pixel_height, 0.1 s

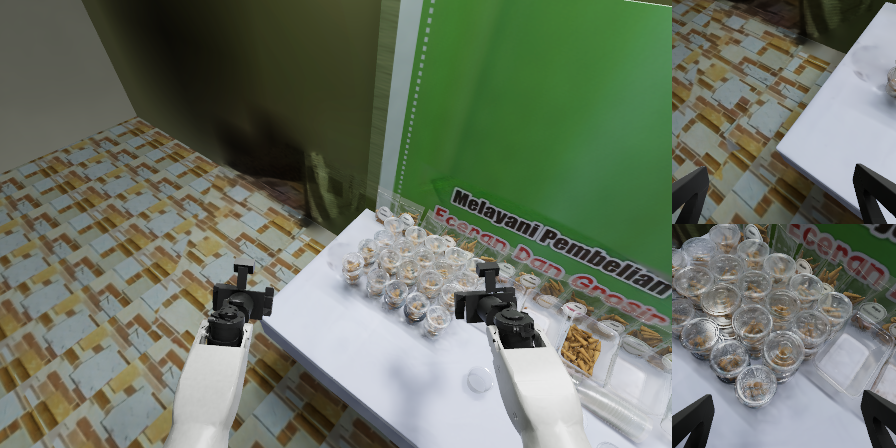R 347 730 440, 7 63 78, 99 -12 1, 89. L -223 717 446, -6 61 79, 99 14 -3, 89. Base. Head 0 47. Camera 1078, 0 73 68, 100 1 0

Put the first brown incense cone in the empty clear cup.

R476294349500500500499 L249290362500500500499 B510499511
